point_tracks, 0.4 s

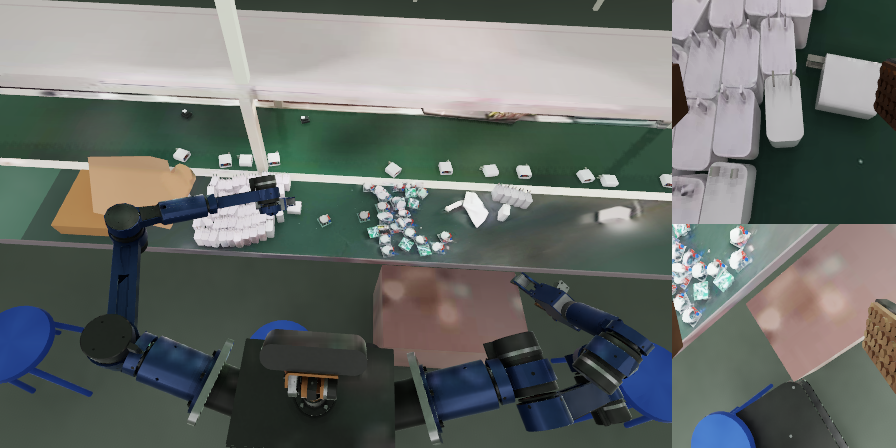R 479 169 911, 1 -5 100, 73 68 2, 75. L -221 -81 1339, -11 -12 99, 99 -11 10, 75. Camera 1229, 2 -52 -85
0: (553.9, 303.5, 0.791)
1: (512.1, 278.1, 0.910)
2: (539.4, 303.5, 0.912)
10: (274.6, 204.3, 1.221)
11: (289.4, 200.8, 1.344)
12: (263.5, 203.6, 1.335)

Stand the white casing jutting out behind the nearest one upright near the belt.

10: (275.0, 203.8, 1.230)
11: (286.2, 200.5, 1.351)
12: (267.1, 202.8, 1.345)
